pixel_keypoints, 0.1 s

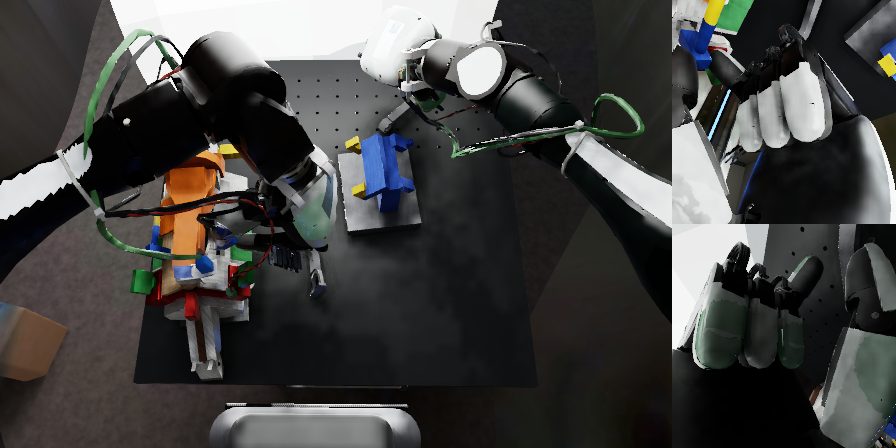R 115 -193 788, 0 41 91, 66 69 -31, 21, tips 40 95 68, 43 52 75, 23 76 1, 39 72 -12, 53 71 -25. L -115 18 608, -60 73 32, 67 24 71, 11, tips 33 -91 74, 36 -58 79, 15 -76 10, 30 -76 -4, 44 -76 -15. Camera 700, -3 -39 -92

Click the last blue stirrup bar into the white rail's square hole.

R591210501567286502590316499t500500500i500500500 L460400503405527495390521507t500499500i500501500
